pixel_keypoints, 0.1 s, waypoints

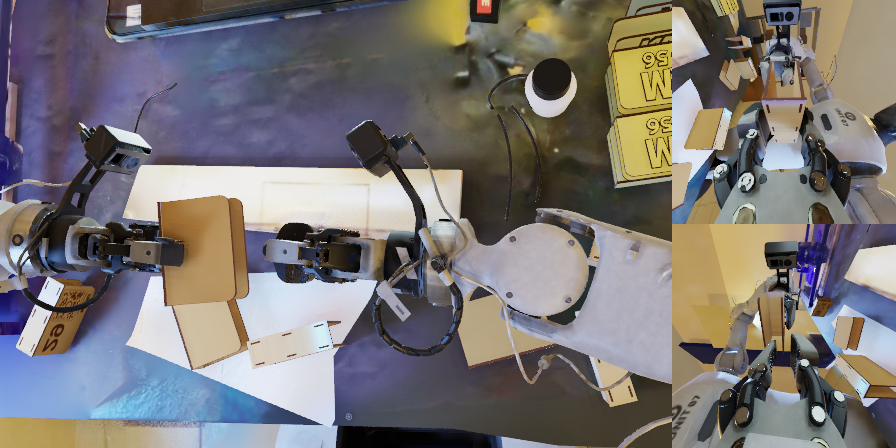R -58 26 675, -96 -7 26, 26 4 96, 18. L -147 29 683, 96 7 -26, -26 -4 -96, 37. Camera 859, -26 -13 -96

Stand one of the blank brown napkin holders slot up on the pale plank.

R530557508405540512418540505 L246532497347545526356546474
